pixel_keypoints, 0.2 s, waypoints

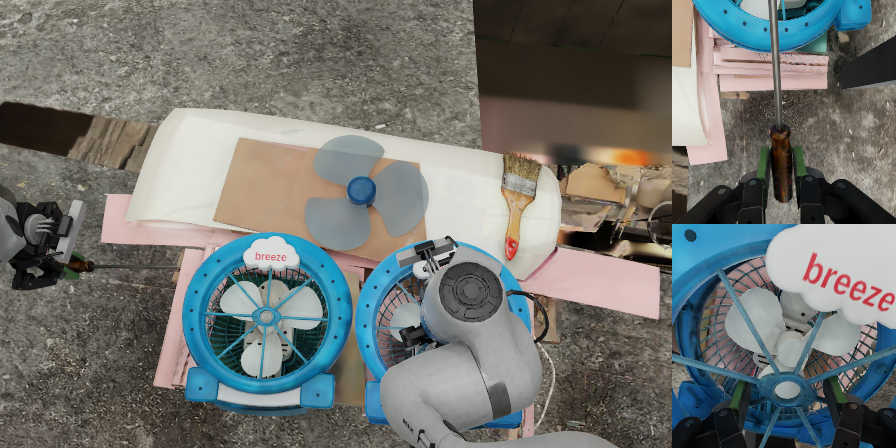R 165 164 1077, 6 27 96, 94 -35 4, 63. L -397 62 1038, 30 41 86, -12 91 -39, 19. Camera 1261, 0 -40 -92

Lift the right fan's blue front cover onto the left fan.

R558624485542651487568635486 L181514500235572503239552496
